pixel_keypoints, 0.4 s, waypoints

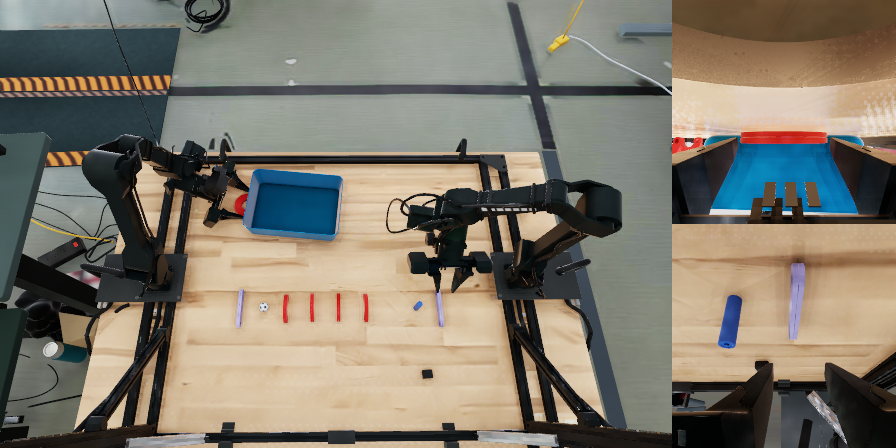R 262 155 969, 0 90 45, 100 -1 2, 32. L -258 -58 1141, 85 34 41, 17 -90 40, 79. Camera 1036, 1 -40 -92

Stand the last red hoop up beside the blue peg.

R615531500597596500621596500 L369447504413458497408485511
